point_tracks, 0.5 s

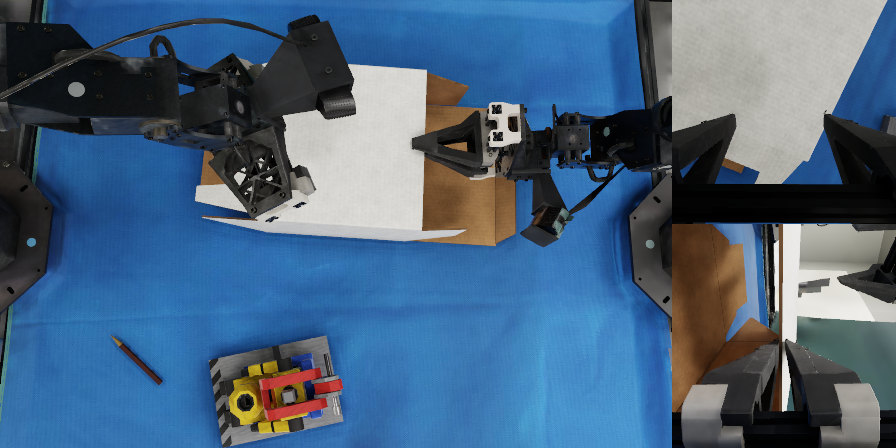R 105 -93 701, -100 2 7, -8 -18 -98, 3. L -48 -70 617, 38 10 92, 36 90 -25, 65. Camera 789, 2 -20 -98
0: (529.8, 142.1, 0.692)
1: (424.9, 147.7, 0.712)
2: (426.3, 141.7, 0.690)
10: (225.9, 127.4, 0.506)
11: (304.3, 192.4, 0.606)
12: (275.9, 120.7, 0.627)

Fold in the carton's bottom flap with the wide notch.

0: (529.6, 139.6, 0.695)
1: (425.3, 143.2, 0.716)
2: (426.2, 137.7, 0.697)
10: (154.5, 112.9, 0.529)
11: (235.8, 199.3, 0.616)
12: (242.0, 123.9, 0.641)
